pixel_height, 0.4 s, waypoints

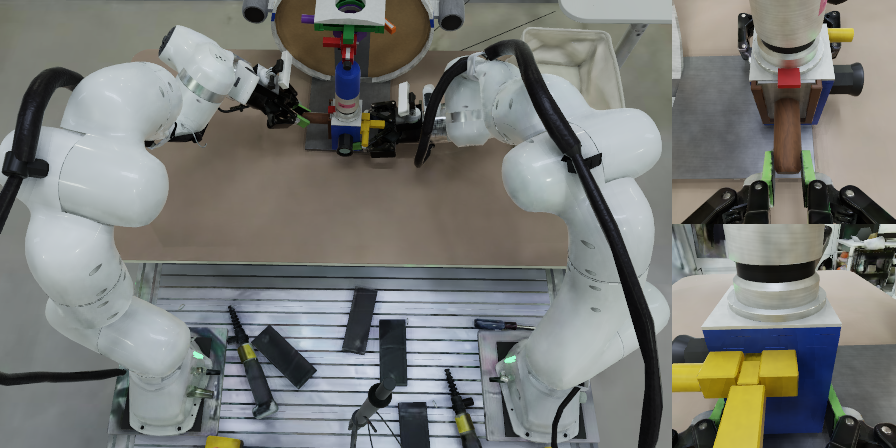R 27 1119 755, -97 22 6, 6 0 100, 72. L -88 1075 767, 74 67 -5, -6 0 -100, 24. Camera 1165, -1 91 42, 100 1 0

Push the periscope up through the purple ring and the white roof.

R355108051500500501460 L306093094500500500476
